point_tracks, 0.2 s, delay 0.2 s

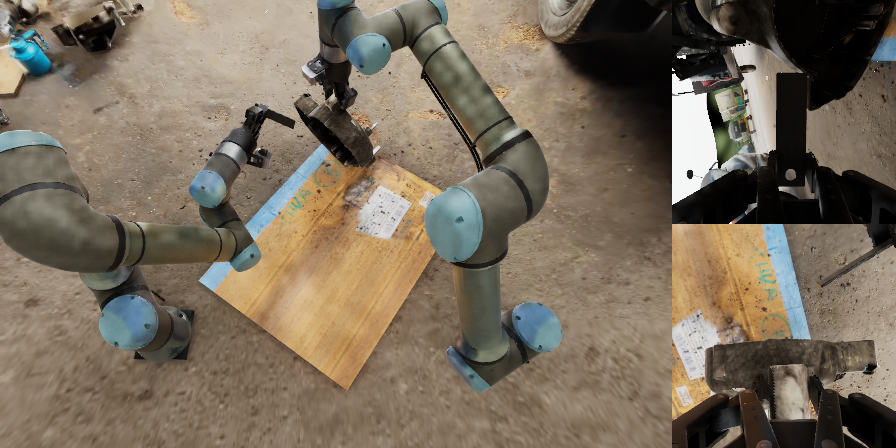R -2 -324 1009, -2 40 92, -63 -71 30, 49. L -202 -300 1019, 29 -75 60, -27 54 80, 31. Camera 1117, 1 -41 -91
0: (336.2, 69.0, 0.899)
1: (343.7, 111.7, 0.998)
2: (327.4, 95.8, 1.019)
10: (242.6, 140.8, 0.947)
11: (260.8, 120.7, 1.039)
12: (262.9, 106.3, 0.998)

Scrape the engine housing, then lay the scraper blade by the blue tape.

0: (336.3, 69.6, 0.900)
1: (339.5, 108.0, 1.005)
2: (332.0, 100.8, 1.015)
10: (245.6, 141.4, 0.956)
11: (264.2, 115.3, 1.031)
12: (264.4, 109.6, 1.013)
